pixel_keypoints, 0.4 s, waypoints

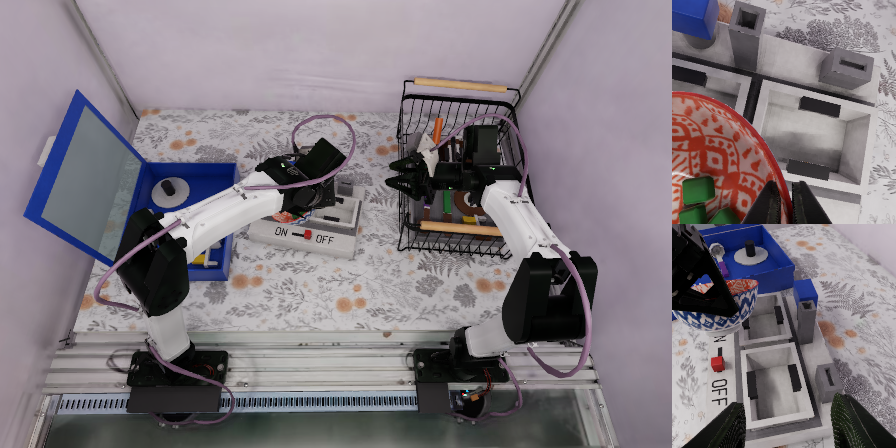R 125 -104 859, -87 -9 49, 35 -80 49, 37. L -47 -69 907, 8 -5 100, 99 -8 -9, 6. Camera 937, 4 -50 -87

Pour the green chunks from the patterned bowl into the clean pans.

R614430500554444498562412502 L460425519482427511474428514
